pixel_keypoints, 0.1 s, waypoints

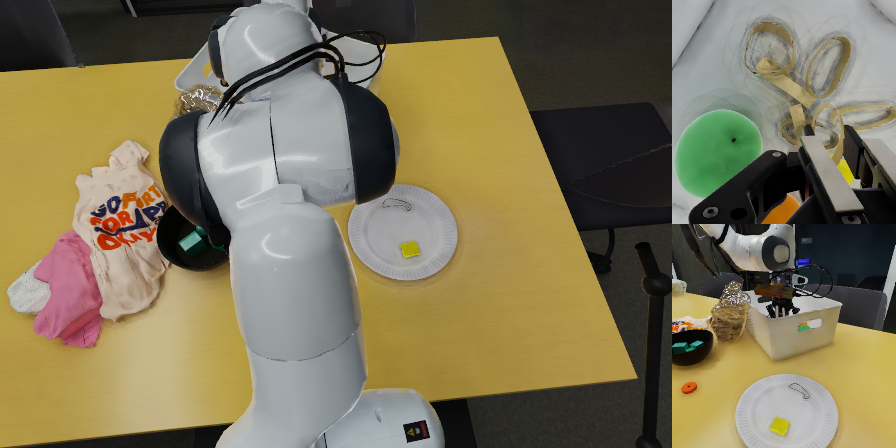R -84 -243 1001, 1 48 88, -97 20 -10, 26. Camera 820, 0 -47 -88

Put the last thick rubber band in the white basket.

R459285506477342506450348505
